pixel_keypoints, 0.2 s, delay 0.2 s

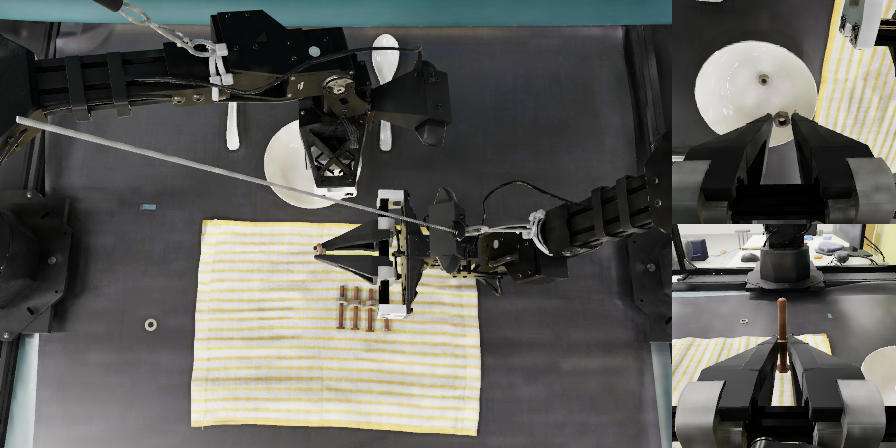R -10 35 718, -100 -1 1, 1 -96 28, 4. L -7 -81 730, -1 29 96, 5 96 -29, 13. Camera 797, -1 -27 -96

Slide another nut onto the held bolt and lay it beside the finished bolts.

R590545500492556501492532499 L481388368487466393487440388
